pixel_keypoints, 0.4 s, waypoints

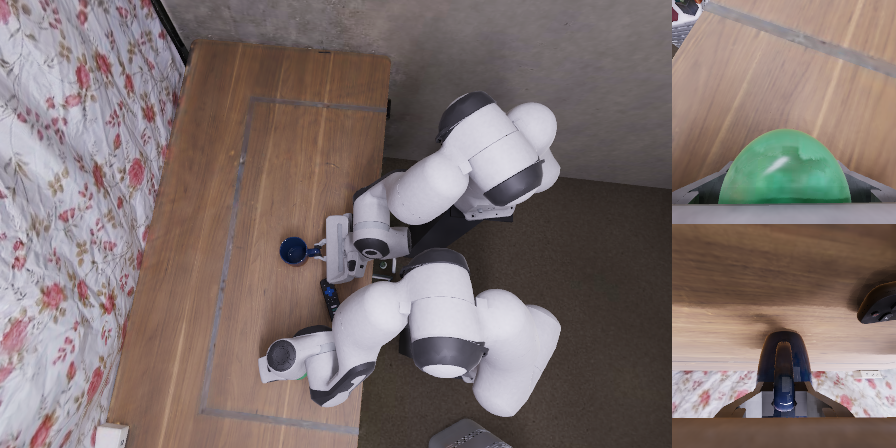R -54 82 1184, -89 13 44, 2 97 -26, 16. L -109 413 1147, 5 41 91, -96 26 -6, 63. Camera 1252, 0 -25 -97

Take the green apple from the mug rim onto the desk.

R518534502482536501482545504 L457704501450716501475705501
